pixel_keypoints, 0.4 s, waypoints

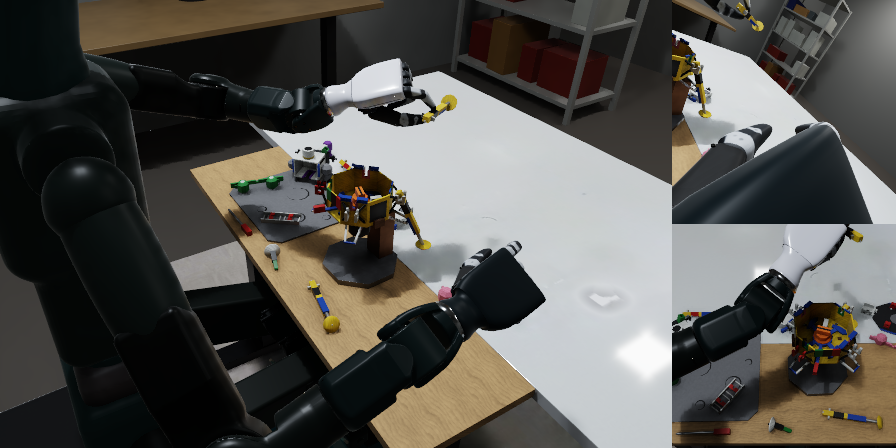R 230 35 777, 31 -49 81, 83 -28 -48, 22, tips -30 60 214, -22 99 207, -28 67 143, -46 80 131, -69 90 130. L 174 -199 998, 93 38 4, 32 -73 -60, 11, tips 9 78 217, 3 111 213, 16 74 153, 34 84 140, 58 94 142. Camera 747, -1 -81 -58

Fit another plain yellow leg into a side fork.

R656614500646544502680530498t500500500i500499500m500500500 L514321560575339571571353563
